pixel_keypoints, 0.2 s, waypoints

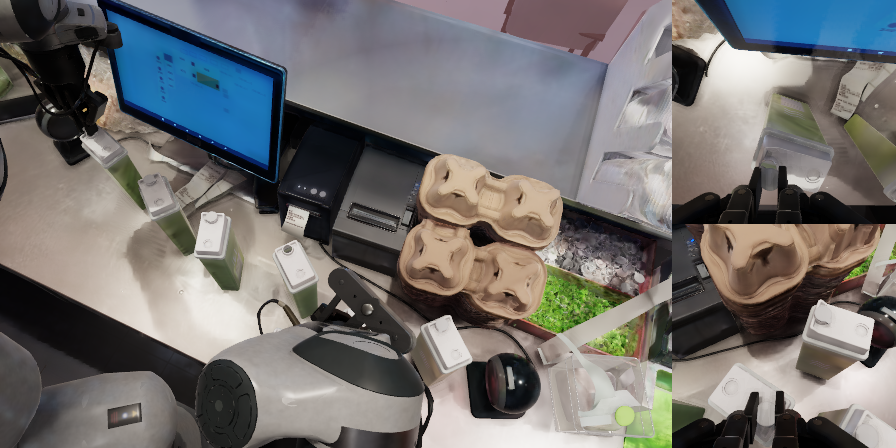R 48 165 682, 39 7 92, 67 66 -34, 18. L -452 -178 851, -7 60 79, 92 36 -19, 17. Camera 906, 0 -45 -89

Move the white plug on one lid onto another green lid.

R504689509522647512548688504 L231270513268361511244346515
